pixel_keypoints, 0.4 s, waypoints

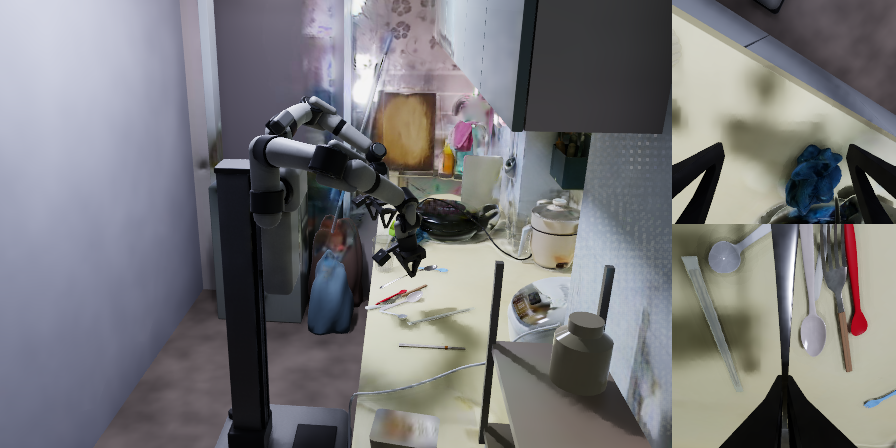R 228 148 1827, 19 88 43, -38 -34 86, 3. L 162 -10 2244, 0 94 35, -41 -32 85, 89. Base. Camera 882, 0 -94 -34

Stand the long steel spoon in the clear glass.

R546483547565521557563518552 L545450500536488502552504498
